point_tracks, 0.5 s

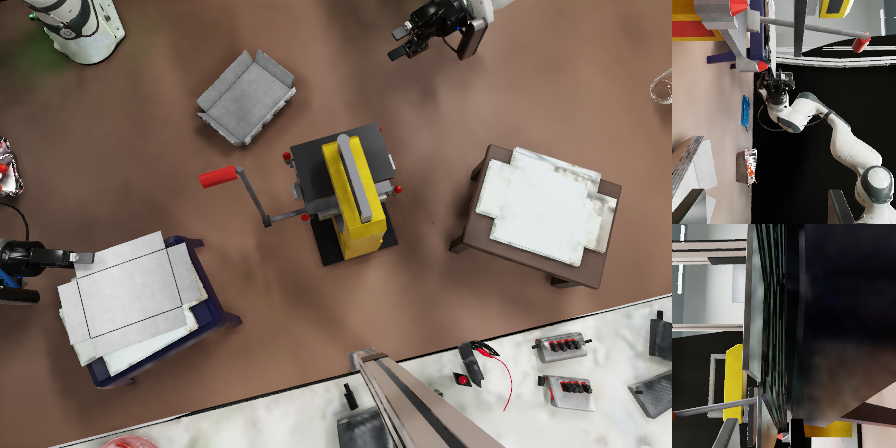R -505 73 915, 100 1 -1, 0 21 98, 30. L 128 -390 971, -85 51 -11, -1 -21 -98, 70. Camera 1078, 0 -21 -98
0: (34.2, 258.7, 0.916)
1: (85.2, 257.7, 0.890)
2: (98.4, 260.8, 0.940)
10: (439.3, 20.9, 0.983)
11: (396.7, 33.5, 0.927)
12: (391.7, 58.2, 1.014)

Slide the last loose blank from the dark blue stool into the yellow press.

0: (34.1, 258.2, 0.916)
1: (85.2, 257.1, 0.891)
2: (98.4, 260.3, 0.940)
10: (439.1, 20.8, 0.983)
11: (396.5, 33.3, 0.927)
12: (391.5, 58.0, 1.015)
